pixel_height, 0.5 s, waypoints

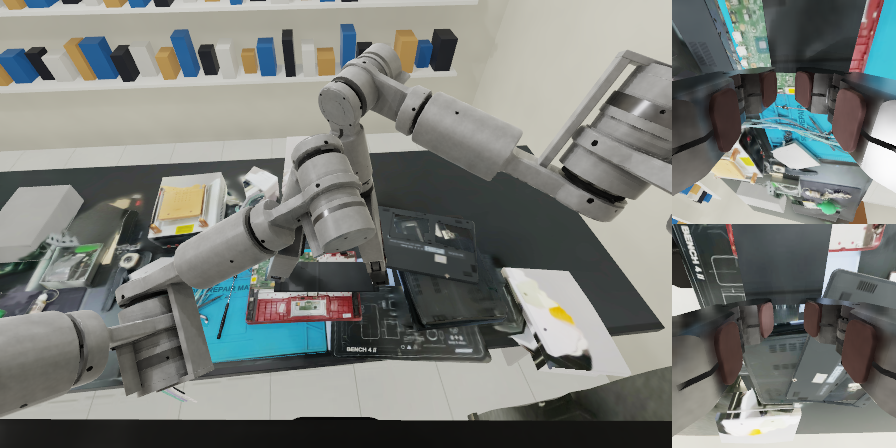R 111 671 407, 24 97 -1, 3 0 100, 43. L -150 665 423, -29 93 24, -11 22 -97, 29. Base. Camera 786, 0 77 64, 100 0 0

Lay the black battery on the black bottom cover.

R381272115501500502501 L274264121500500500499 B514480490
